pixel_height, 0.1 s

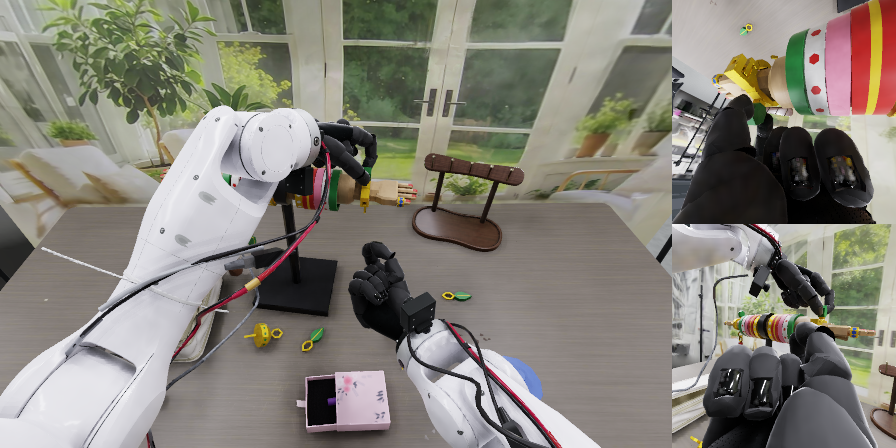R 56 399 384, -1 -63 78, 73 -54 -42, 0, tips -5 -148 198, 1 -144 188, -10 -117 108, 4 -115 106, 15 -113 97. L 52 353 504, 70 71 -13, 14 4 99, 15, tips -8 144 196, -1 154 181, -8 129 111, 4 125 96, 20 119 86. Camera 690, -1 68 73, 100 1 0

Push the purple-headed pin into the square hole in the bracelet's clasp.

R378249292514497488500t500500500i500500500m500500500l500500500 L369173337500500500485t500500500i500500500m500500500r500500500l500500500
